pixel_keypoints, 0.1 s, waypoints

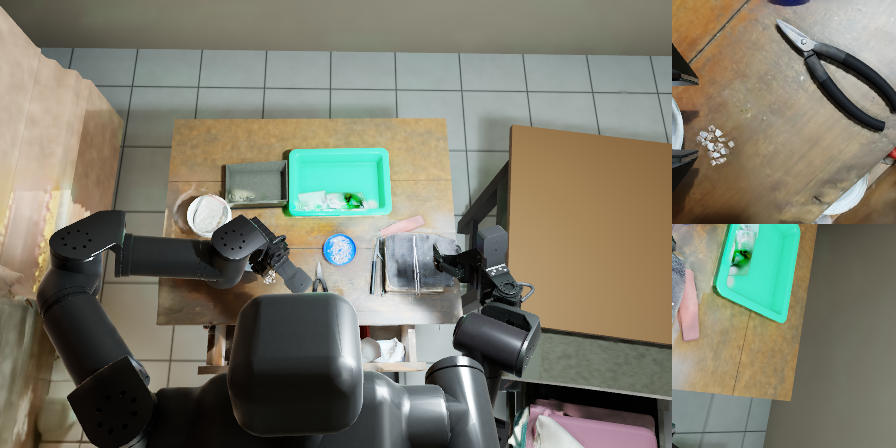R 263 29 1100, -25 -56 79, 96 -26 12, 107. L -153 97 1225, 0 30 96, -71 67 -21, 46. Camera 1259, 1 -30 -95

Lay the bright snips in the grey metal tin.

L449559497438584499469566495
